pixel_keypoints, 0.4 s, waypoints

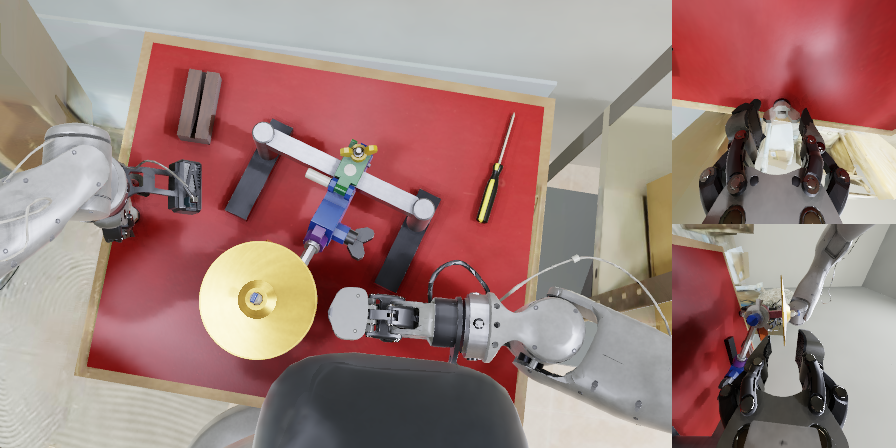R 1 106 1038, -100 -7 2, -1 -17 -99, 35. L -294 -16 1248, 0 16 99, 3 99 -16, 48. Camera 1255, 0 -17 -99

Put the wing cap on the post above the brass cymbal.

R602646500501637502500632498 L270458459292497466293470460
